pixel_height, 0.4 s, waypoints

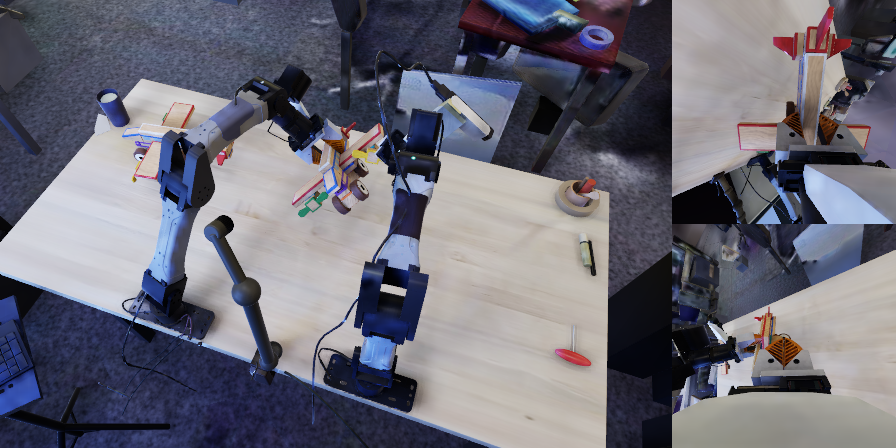R 127 770 682, -13 63 76, 78 54 -32, 0. L -6 864 751, 65 76 -4, 74 -62 26, 31. Camera 1037, 0 85 53, 100 0 0

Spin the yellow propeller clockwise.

R387170230503496499500 L333155174500500500469
